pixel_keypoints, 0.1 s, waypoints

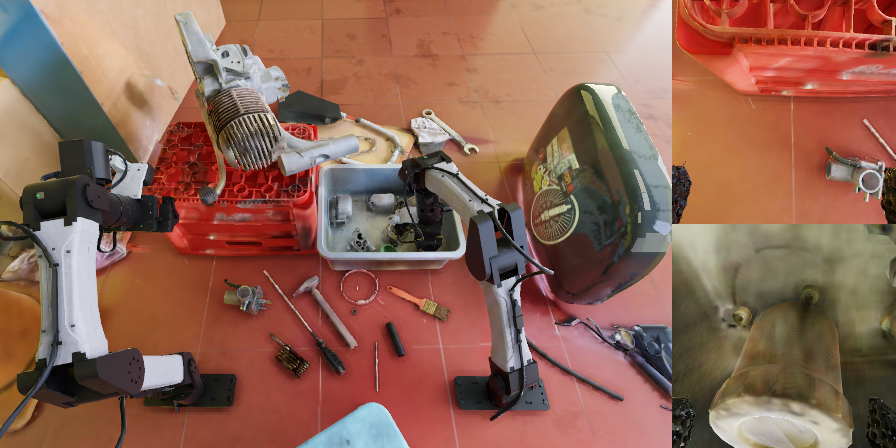R 256 43 1001, 24 68 69, 24 -73 64, 81. L -371 -12 754, 4 8 100, 100 -1 -4, 94. Camera 937, -1 -54 -84

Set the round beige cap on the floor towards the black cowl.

R593480506594546509597508503
